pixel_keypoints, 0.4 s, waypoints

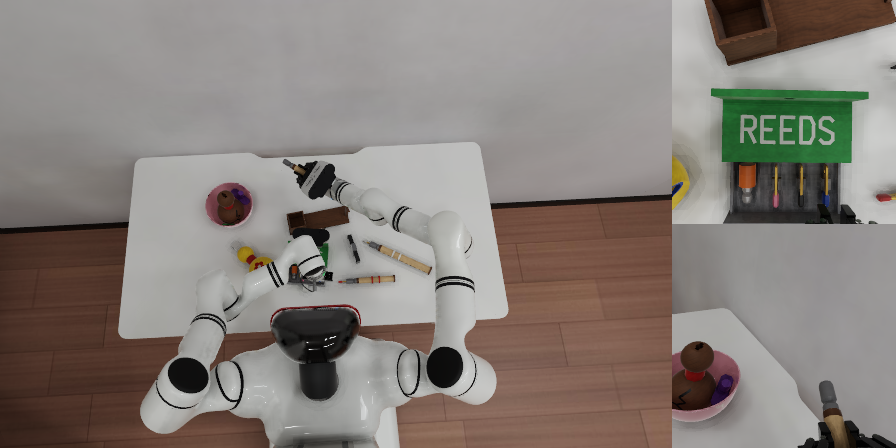R -103 -154 1200, -60 -37 71, 52 -85 0, 16. L -52 165 1256, 2 27 96, 100 6 -4, 14. Camera 1300, 0 -30 -95

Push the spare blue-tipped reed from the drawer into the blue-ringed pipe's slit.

R489439499462425500467416500 L481574515487583514479583513
